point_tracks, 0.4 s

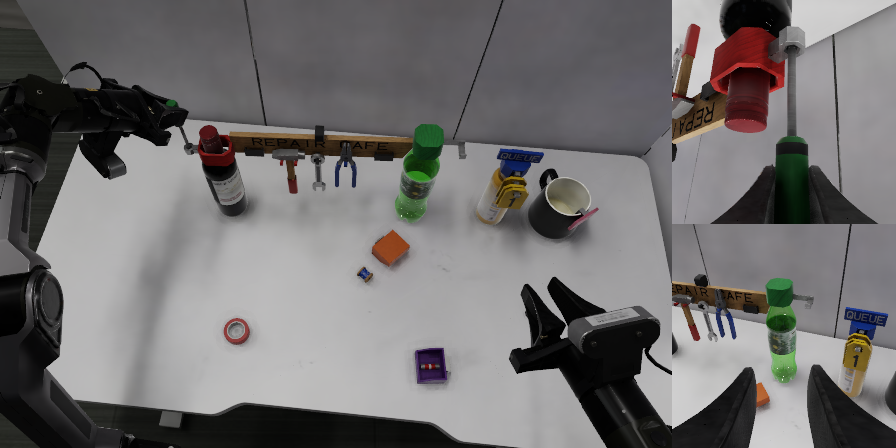R 241 81 622, -26 -70 67, 97 -20 16, 26. L -250 -171 823, 55 -16 82, -69 -63 34, 17. Camera 938, 0 -46 -89
0: (604.9, 386.6, 0.542)
1: (525.4, 298.2, 0.618)
2: (561.4, 289.2, 0.626)
10: (102.4, 111.5, 0.725)
11: (166.4, 106.0, 0.829)
12: (180.5, 119.4, 0.817)

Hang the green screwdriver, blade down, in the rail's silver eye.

0: (605.0, 386.4, 0.541)
1: (525.3, 298.2, 0.618)
2: (561.5, 289.1, 0.626)
10: (110.2, 124.3, 0.750)
11: (174.4, 120.1, 0.852)
12: (182.2, 127.6, 0.844)
